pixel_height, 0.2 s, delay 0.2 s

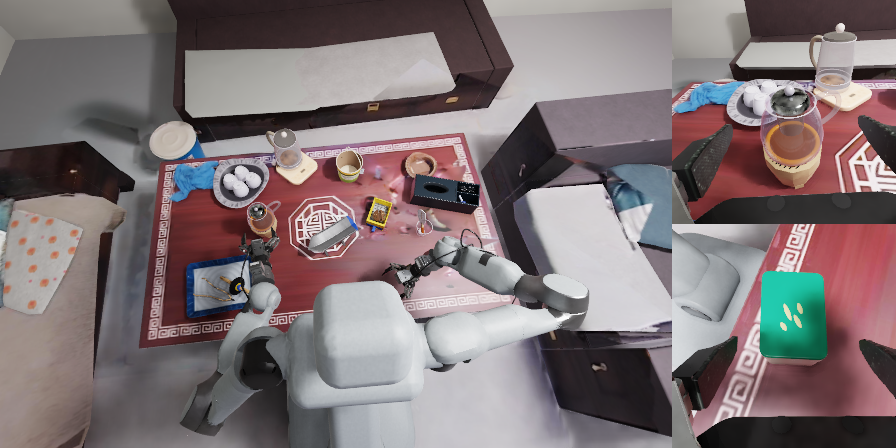R 204 1271 239, -59 77 -24, -39 -1 92, 100. L -301 1154 438, -23 34 91, 97 0 24, 100. Camera 1411, 0 93 37, 100 0 0

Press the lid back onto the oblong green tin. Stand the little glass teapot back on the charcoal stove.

done
